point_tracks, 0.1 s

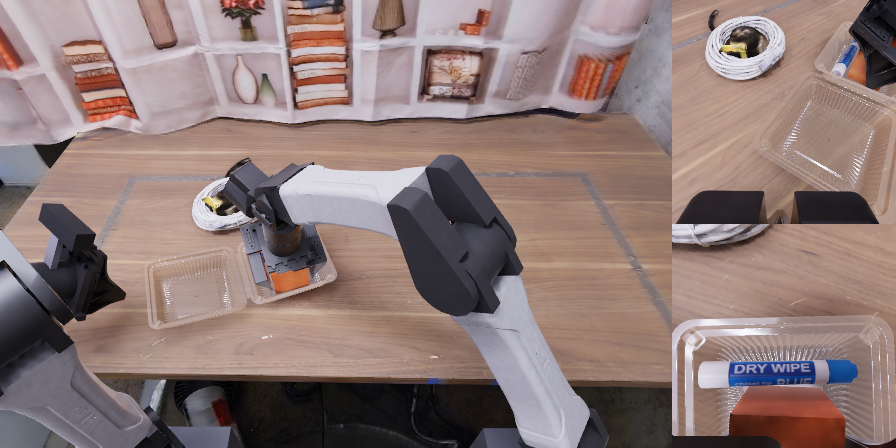R -80 100 761, -8 38 92, 94 -27 20, 73. L -353 117 685, 50 -1 87, 78 45 -44, 0. Camera 638, -2 -68 -73
0: (290.4, 259.4, 0.651)
1: (266.4, 287.2, 0.752)
2: (316.1, 271.9, 0.770)
10: (35.2, 310.4, 0.581)
11: (121.1, 299.8, 0.681)
12: (114.4, 293.3, 0.689)

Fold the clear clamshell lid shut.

0: (292.2, 264.8, 0.657)
1: (268.4, 293.4, 0.757)
2: (318.1, 277.8, 0.776)
10: (44.6, 321.0, 0.591)
11: (128.8, 308.9, 0.689)
12: (122.2, 302.4, 0.698)
